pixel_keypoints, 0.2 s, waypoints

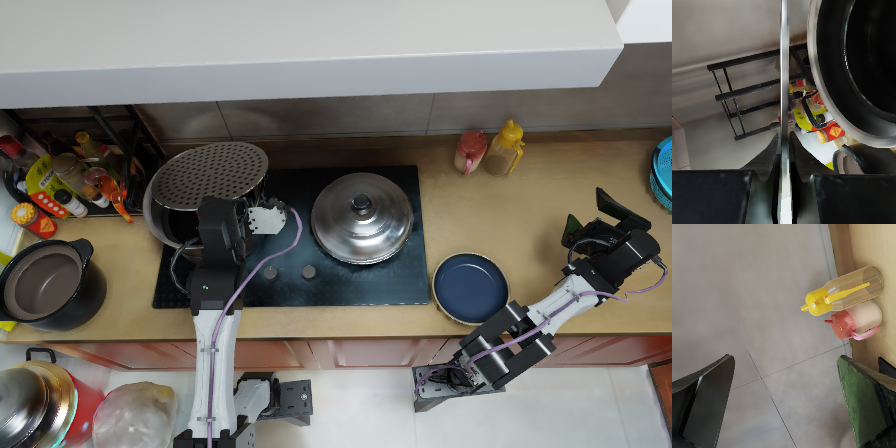R 554 -37 973, 36 -66 66, -26 60 75, 86. L -250 -46 882, -18 -62 76, 13 75 65, 4. Camera 1152, -5 -45 -89

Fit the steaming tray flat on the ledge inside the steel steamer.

R757532482779451477742500485 L374524500378471498374461502
